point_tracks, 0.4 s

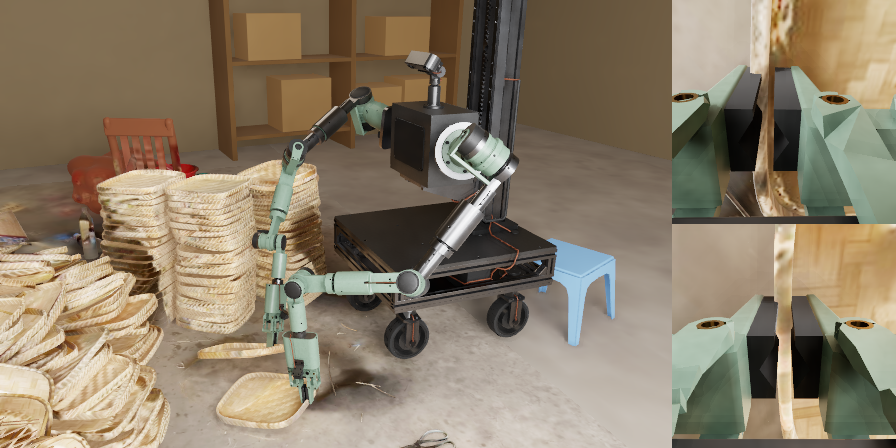R -210 391 1941, -9 99 -5, -42 -9 -90, 6. L -82 491 1677, 9 96 27, -94 -1 34, 6. Camera 1094, 0 -94 -34
0: (275.3, 306.5, 1.947)
1: (273.9, 342.7, 1.952)
2: (269.8, 343.5, 1.929)
10: (302.5, 359.1, 1.644)
11: (302.9, 396.5, 1.681)
12: (311.3, 397.5, 1.673)

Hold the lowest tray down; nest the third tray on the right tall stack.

0: (275.9, 280.5, 1.928)
1: (273.9, 317.0, 1.933)
2: (270.7, 317.5, 1.915)
10: (302.5, 359.2, 1.644)
11: (303.9, 396.7, 1.680)
12: (310.4, 397.4, 1.673)
